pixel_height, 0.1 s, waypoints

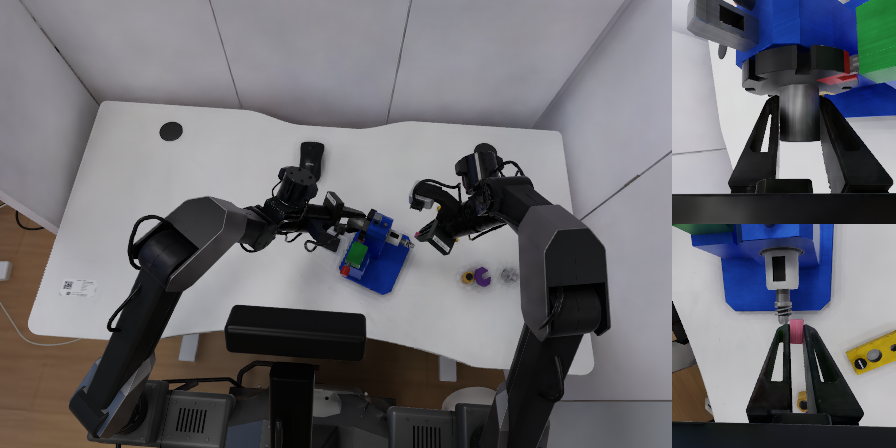R 184 816 308, -46 89 8, 47 16 87, 9. L 56 854 351, 86 49 14, -30 72 -63, 26. Camera 947, 1 93 38, 100 -1 0

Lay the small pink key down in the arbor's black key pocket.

R414233138498498499491 L358222093500499500488
